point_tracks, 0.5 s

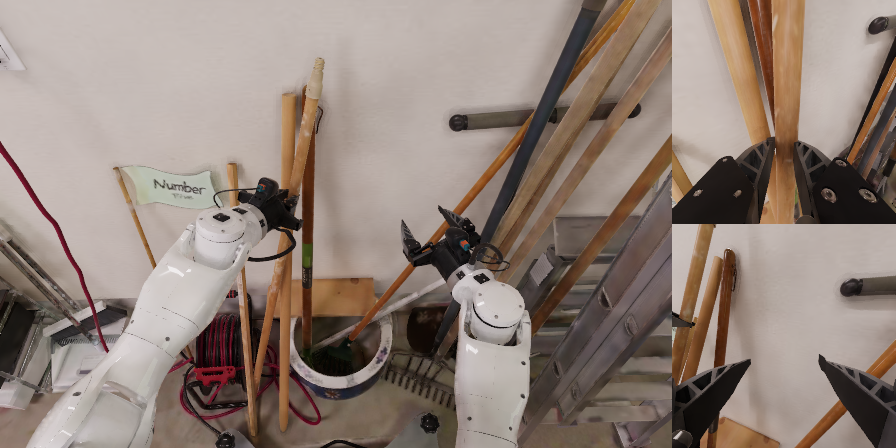R 188 -5 866, -34 -67 66, 94 -30 17, 88. L -95 -58 897, 43 -37 83, 86 44 -25, 20. Camera 1551, 0 -62 -78
0: (454.8, 263.1, 0.786)
1: (401.7, 229.5, 0.857)
2: (447.4, 214.1, 0.875)
10: (261.3, 216.7, 0.798)
11: (300.5, 201.4, 0.892)
12: (285.3, 193.7, 0.902)

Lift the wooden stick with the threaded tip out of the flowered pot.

10: (240.3, 207.6, 0.753)
11: (281.7, 187.6, 0.844)
12: (273.8, 183.9, 0.850)
